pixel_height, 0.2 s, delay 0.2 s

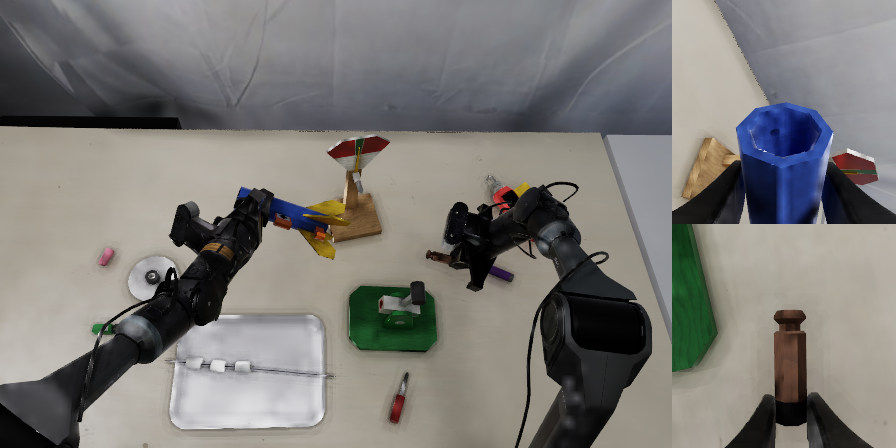R 265 863 406, -33 94 8, 24 0 97, 16. L -90 709 419, 32 37 87, 35 -90 25, 39. Camera 926, 4 88 48, 100 -4 0

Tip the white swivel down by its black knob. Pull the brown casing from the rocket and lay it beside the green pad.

R461264037499499497484 L260206217500500500461
